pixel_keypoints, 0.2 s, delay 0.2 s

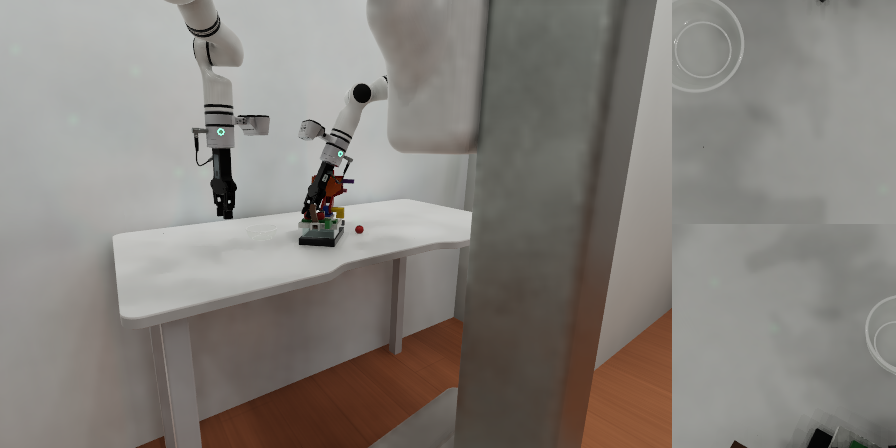R -74 -33 919, -40 91 7, -33 -22 92, 34. L -244 -27 762, -2 97 22, 63 18 -75, 30. Camera 273, 0 -97 -24

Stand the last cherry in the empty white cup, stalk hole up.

R492411499478477495472471503 L386399500395484497384479503
